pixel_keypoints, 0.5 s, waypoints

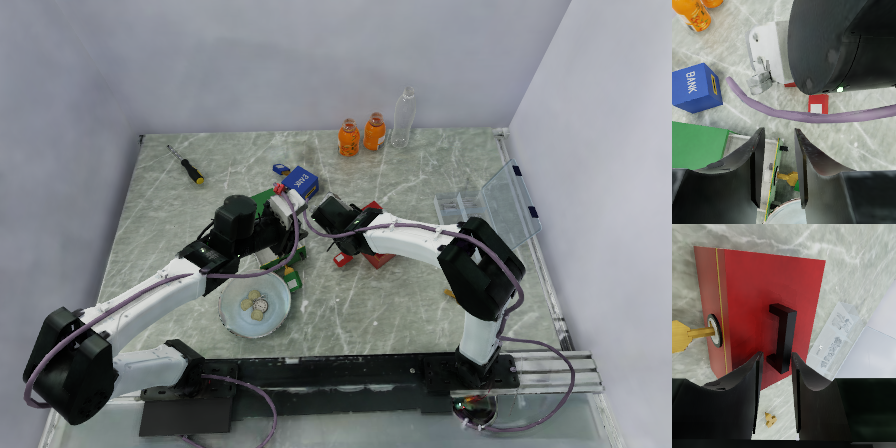R 98 19 998, 21 -19 96, 53 -80 -27, 24. L -79 9 891, 70 -31 64, 62 70 -34, 27. Camera 952, 0 -52 -85

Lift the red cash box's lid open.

R532523495534511494542494495 L419542514468530520458512520
